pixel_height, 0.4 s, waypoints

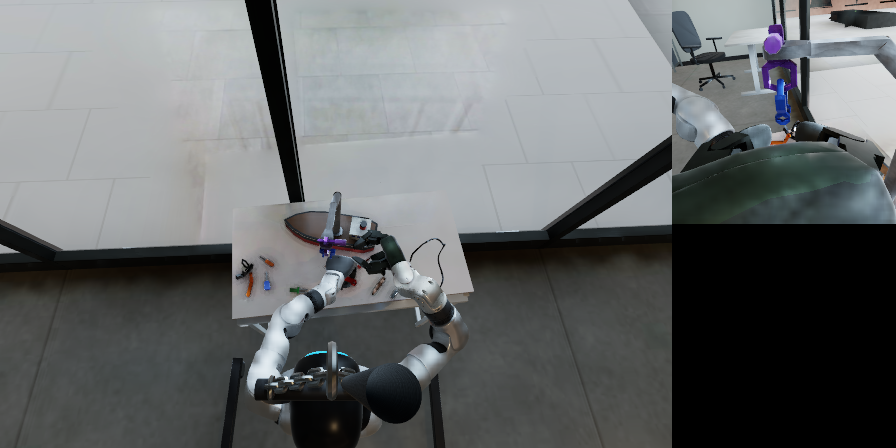R 60 790 288, -98 19 8, 9 7 99, 20, tips -29 72 131, -24 94 129, -57 44 58. L 57 1082 299, 39 88 -26, 44 7 89, 16, tips 22 66 120, 22 86 124, 50 34 46. Camera 1100, 1 91 42, 100 -1 0

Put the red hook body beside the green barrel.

R357253310500500500506i500499500 L350280018501501500505
